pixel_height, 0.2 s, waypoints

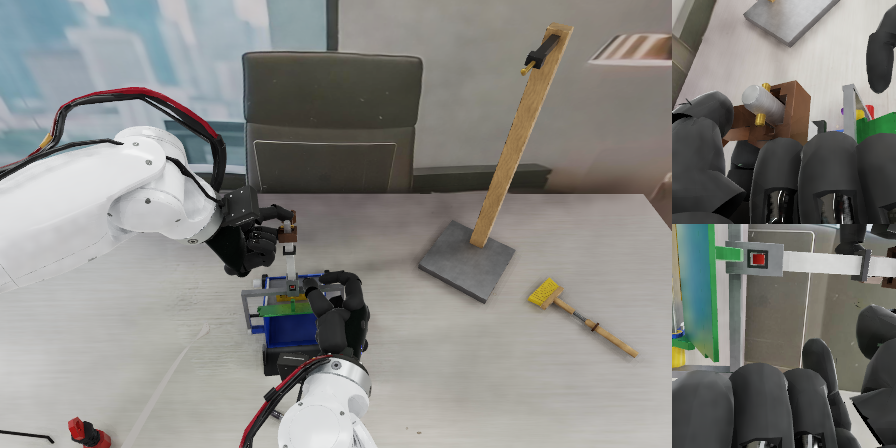R -26 507 362, -55 -29 78, -54 -59 -60, 24, tips -17 -131 192, -8 -161 192, -19 -117 104, -8 -115 99, 5 -116 88. L -76 474 452, 72 15 68, 4 97 -25, 13, tips -12 145 196, -9 161 188, -13 122 113, 1 121 103, 13 122 90. Camera 695, 0 73 69, 100 0 0

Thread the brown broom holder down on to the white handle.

R318281189500500500502t500500500i500501499r500500500 L289225218500500500487t500500500i500500500
